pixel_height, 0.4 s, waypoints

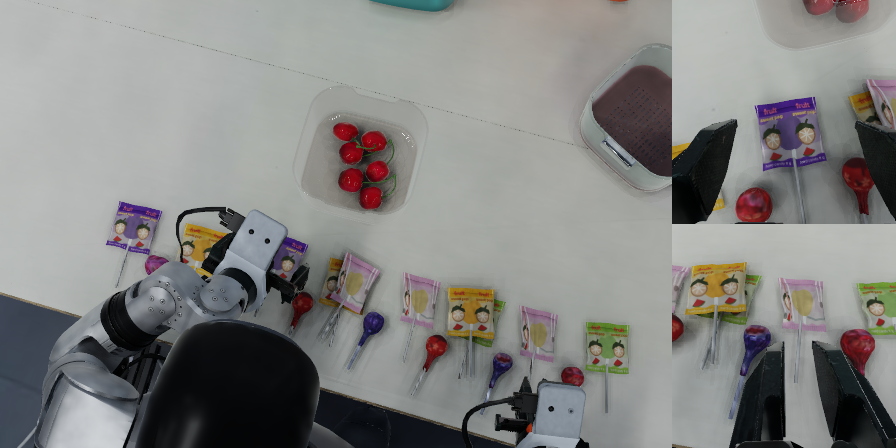R 230 996 82, 9 60 79, 99 0 -11, 17. L -73 991 239, 34 75 57, 86 0 -51, 76. Camera 1048, 0 96 27, 100 0 0

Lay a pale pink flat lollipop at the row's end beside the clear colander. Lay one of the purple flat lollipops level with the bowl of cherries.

R527388006492516502499 L280254009498487501499
